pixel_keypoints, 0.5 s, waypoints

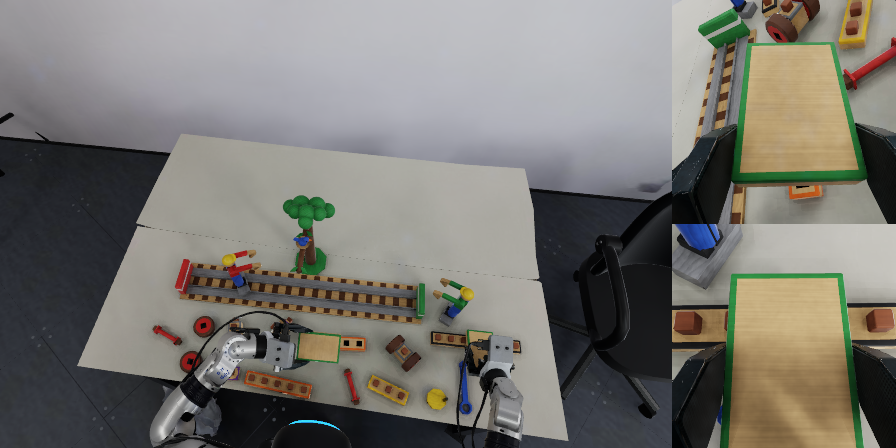R 351 307 1011, 4 -28 96, 99 12 -1, 63. L -67 275 943, 85 14 50, -12 99 -7, 63. Camera 1073, 1 -49 -87

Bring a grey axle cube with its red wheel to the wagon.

R663736498638686497657689497 L420682500469696502472668498
